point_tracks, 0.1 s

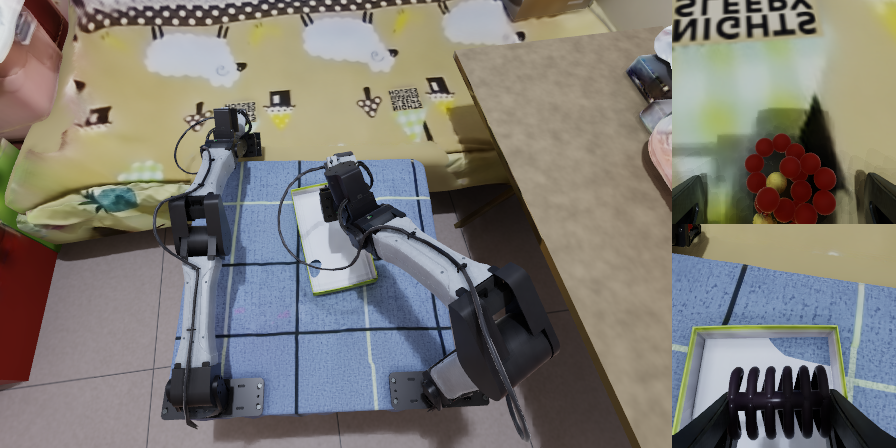R 2 -73 782, -23 -36 91, 96 -22 16, 45. L -282 -247 1055, -4 -30 95, 100 -4 3, 78. Camera 865, 2 -44 -90
0: (350.9, 208.5, 0.673)
1: (322.8, 194.7, 0.777)
2: (350.7, 188.8, 0.787)
10: (234.3, 146.8, 0.941)
11: (259.9, 142.7, 1.056)
12: (227.6, 143.7, 1.053)

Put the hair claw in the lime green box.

0: (335.4, 224.4, 0.732)
1: (314.4, 211.1, 0.840)
2: (338.4, 205.9, 0.847)
10: (234.4, 147.4, 0.942)
11: (260.2, 143.5, 1.057)
12: (227.9, 144.2, 1.055)
